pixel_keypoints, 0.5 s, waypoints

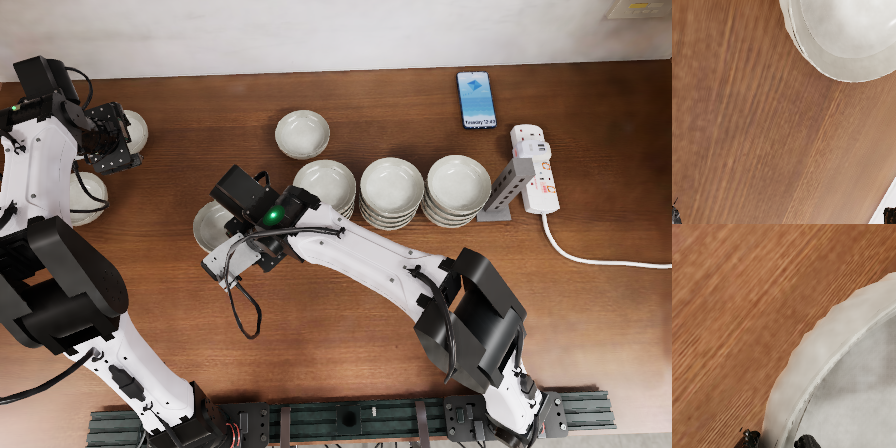R -158 39 729, -44 21 87, -63 -76 -13, 10. L -387 -153 768, 2 -11 99, -30 -95 -10, 65. Camera 793, -1 -36 -93

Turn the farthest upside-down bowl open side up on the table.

R409513508409532518400522520 L249358542271357542287412530
